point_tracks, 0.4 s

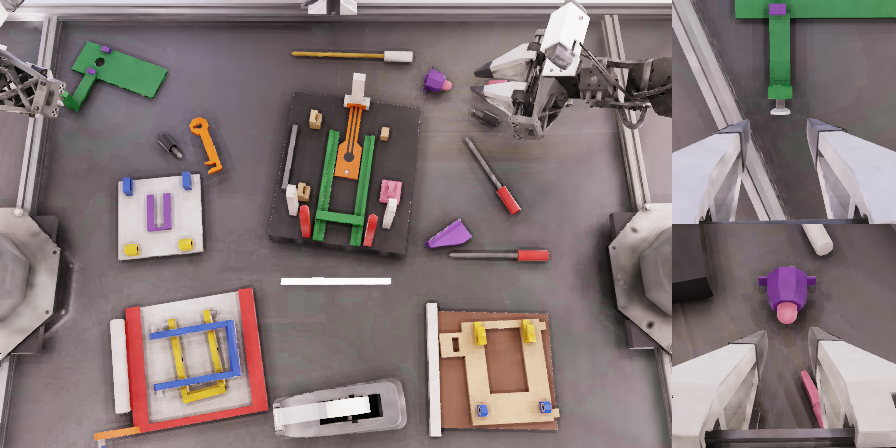R 213 -197 846, -82 -14 56, 35 -89 28, 23. L -390 -179 789, 12 -8 99, 94 34 -9, 31. Camera 798, 1 -30 -96
0: (575.9, 84.9, 0.779)
1: (483.0, 96.5, 0.840)
2: (491.4, 71.4, 0.852)
10: (-26.8, 72.3, 0.671)
11: (56.0, 94.1, 0.787)
12: (21.6, 81.7, 0.792)

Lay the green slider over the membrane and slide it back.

0: (576.1, 84.6, 0.780)
1: (483.2, 96.2, 0.841)
2: (491.6, 71.3, 0.853)
10: (-14.7, 78.6, 0.688)
11: (64.9, 99.9, 0.805)
12: (31.0, 87.4, 0.809)
